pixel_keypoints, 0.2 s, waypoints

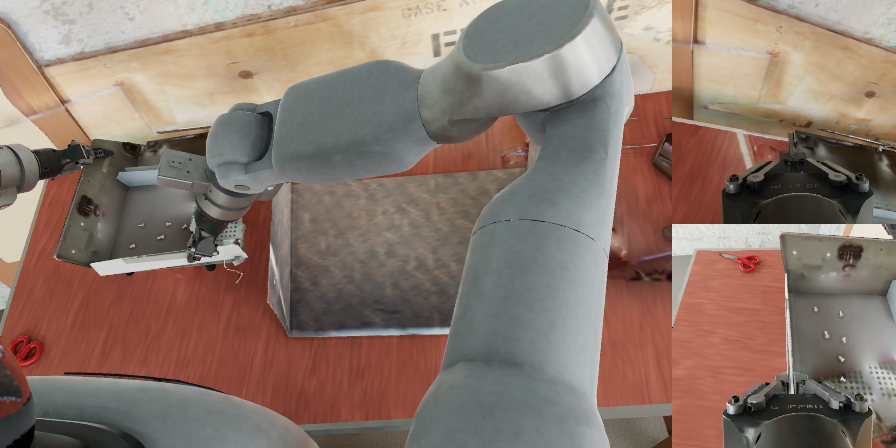R -227 52 899, -42 47 78, -1 -86 51, 7. L -410 -128 1040, 38 -23 89, 85 -30 -44, 2. Camera 857, -18 -52 -84

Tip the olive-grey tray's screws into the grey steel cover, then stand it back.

R373492498354554500355537496 L218400494276382495270388493
